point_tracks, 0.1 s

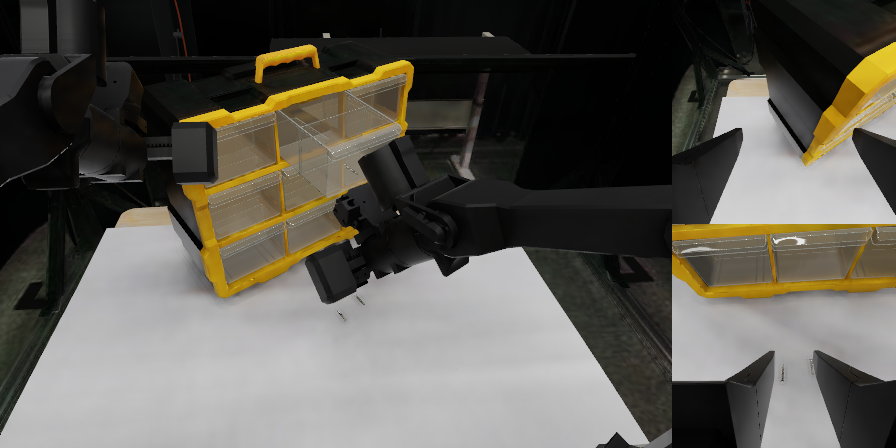R 24 56 610, -41 26 88, 82 -33 47, 29. L -222 -67 509, -7 2 100, 100 -4 7, 85. Camera 538, 0 -78 -62
0: (398.2, 245.6, 0.505)
1: (339.0, 270.2, 0.599)
2: (366.8, 257.2, 0.622)
10: (99.9, 147.2, 0.390)
11: (194.0, 166.3, 0.513)
12: (102.7, 169.2, 0.506)

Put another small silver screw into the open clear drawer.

0: (382.4, 295.7, 0.537)
1: (337.0, 320.1, 0.633)
2: (364.1, 305.7, 0.654)
10: (99.9, 147.2, 0.390)
11: (194.0, 166.2, 0.513)
12: (102.7, 169.2, 0.506)
